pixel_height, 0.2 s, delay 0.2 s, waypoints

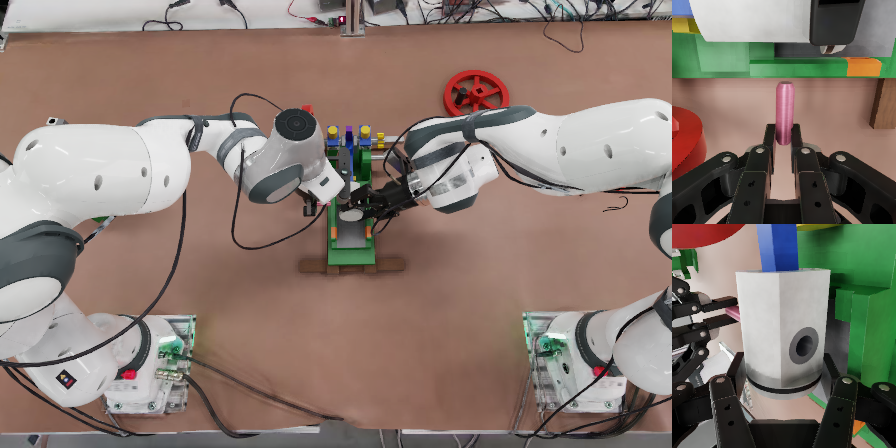R 15 933 353, -80 59 -10, 60 80 -8, 60. L -85 930 381, -1 100 0, 1 0 -100, 14. Camera 1042, -3 94 33, 100 3 0

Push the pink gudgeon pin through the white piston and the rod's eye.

R352213109499499500459 L321203112499501500486
